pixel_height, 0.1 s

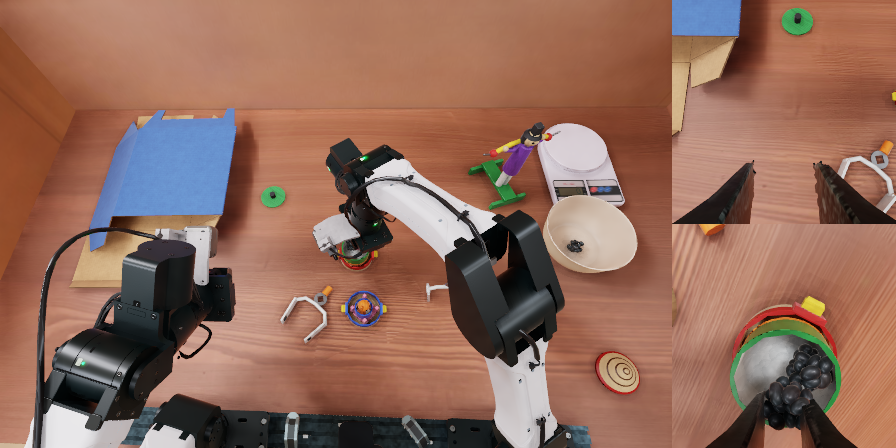R 21 686 297, -8 100 -4, -40 1 92, 19. L -210 543 184, 2 77 64, 100 0 -3, 33. Camera 752, -4 90 44, 100 4 0

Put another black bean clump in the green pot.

R362241068501500500513 L217275208500500500499
